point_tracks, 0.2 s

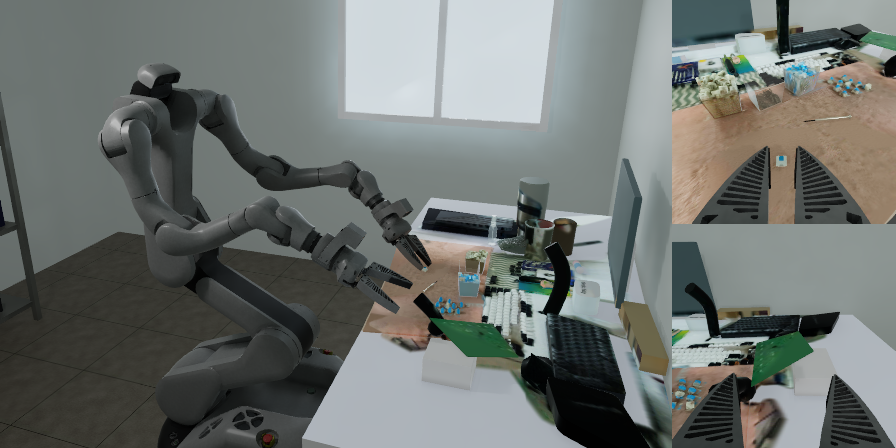R 158 174 1469, 85 51 -13, -34 33 -88, 119. L 278 125 1940, 56 77 -30, -69 24 -68, 33. Base. Camera 809, 0 -94 -34
0: (359.1, 270.1, 1.485)
1: (408.4, 283.9, 1.530)
2: (394.2, 309.2, 1.408)
10: (400.9, 234.1, 1.976)
11: (418.3, 265.8, 1.922)
12: (428.2, 261.0, 1.958)
base: (0.000, 0.000, 0.000)

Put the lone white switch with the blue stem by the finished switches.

0: (359.0, 270.1, 1.485)
1: (408.3, 284.0, 1.530)
2: (394.2, 309.3, 1.408)
10: (401.1, 235.3, 1.976)
11: (418.5, 267.0, 1.922)
12: (428.3, 262.2, 1.958)
